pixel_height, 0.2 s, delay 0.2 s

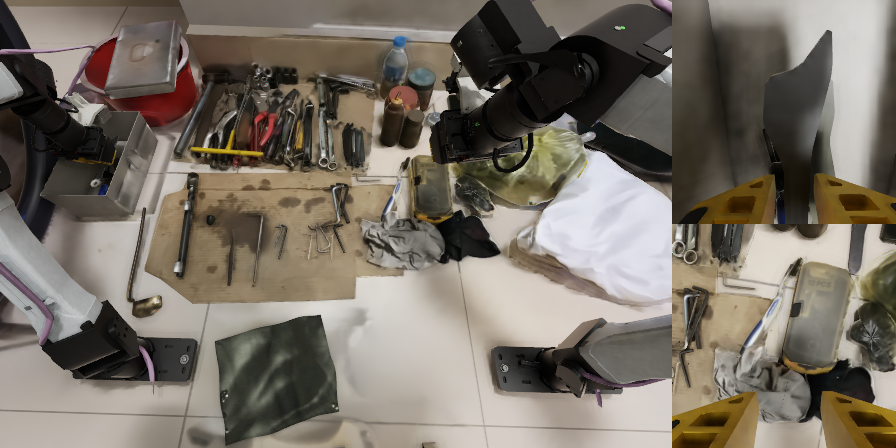R 178 386 327, -10 90 42, 99 3 16, 31. L -538 559 455, -5 99 15, 100 6 -1, 20. Camera 617, -1 89 46, 100 1 0

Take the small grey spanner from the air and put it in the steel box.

R454150230500499496500 L109169037492498494480
